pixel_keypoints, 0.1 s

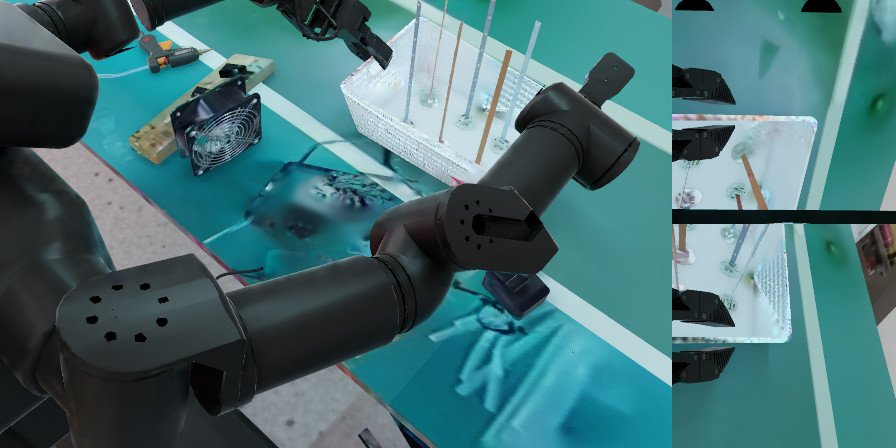R 364 -132 1066, 21 -5 98, 75 64 -13, 26. L 82 -317 1207, 48 27 83, 75 37 -55, 26. Camera 914, -1 -56 -83

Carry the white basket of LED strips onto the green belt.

R722379502699372502725403501 L515206498556260495532251500
